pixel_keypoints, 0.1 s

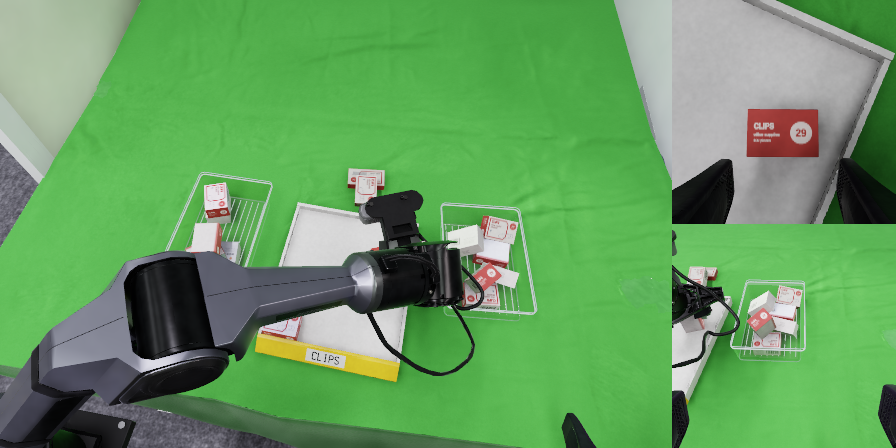R 257 174 389, 0 -46 89, 100 1 0, 100. L 79 61 687, -10 5 99, 97 -20 11, 53. Camera 689, 0 -52 -85

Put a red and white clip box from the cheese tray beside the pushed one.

R885927500 L569565526575552521527567522
